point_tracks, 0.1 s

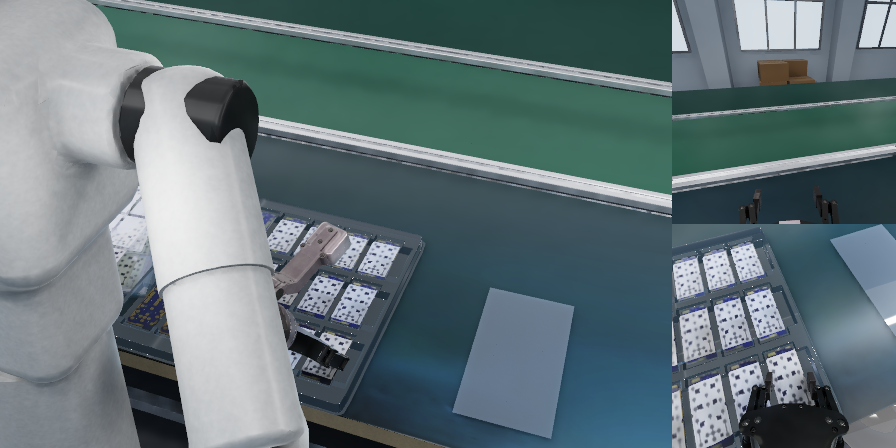R -15 171 1100, 42 31 85, 76 40 -52, 46. L -358 -248 1412, 46 -27 85, 88 28 -38, 71. Camera 830, 0 -80 -60
0: (282.7, 332.9, 0.998)
1: (306.9, 339.0, 1.117)
2: (343.5, 362.5, 1.082)
10: (80.6, 90.6, 1.310)
11: (151.1, 87.2, 1.395)
12: (110.4, 75.9, 1.429)

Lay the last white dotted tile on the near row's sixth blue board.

0: (282.9, 333.0, 0.997)
1: (303.0, 336.6, 1.120)
2: (347.5, 364.8, 1.079)
10: (80.6, 90.6, 1.310)
11: (151.1, 87.2, 1.395)
12: (110.3, 75.9, 1.429)
